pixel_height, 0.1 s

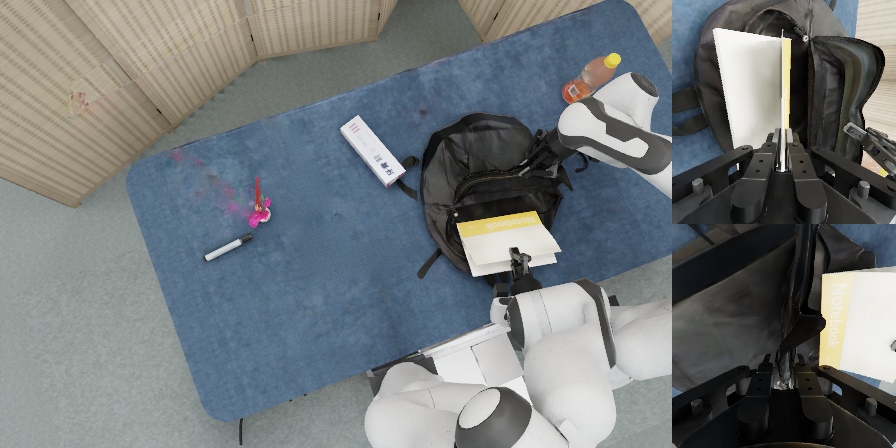R 464 1245 342, -40 88 -27, 4 -27 -96, 12. L 430 1263 131, 3 64 77, -8 -76 64, 5. Camera 1383, 0 99 16, 100 0 0

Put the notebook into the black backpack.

R528169135498500497488 L516245106504498498495
